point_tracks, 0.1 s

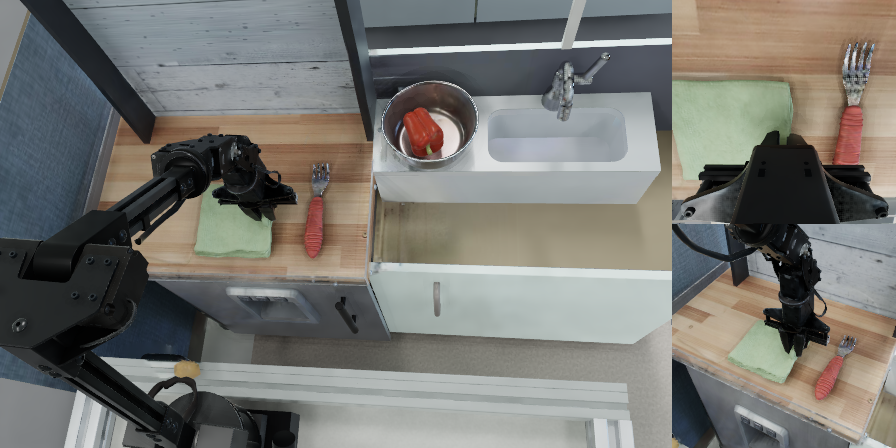R -91 -18 759, 19 37 91, 98 -1 -20, 9. Camera 704, -17 -37 -91
0: (232.3, 167.6, 0.650)
1: (254.3, 210.3, 0.762)
2: (275.8, 210.0, 0.756)

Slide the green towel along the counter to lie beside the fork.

0: (241.1, 170.1, 0.655)
1: (264.0, 212.2, 0.767)
2: (278.9, 212.4, 0.763)
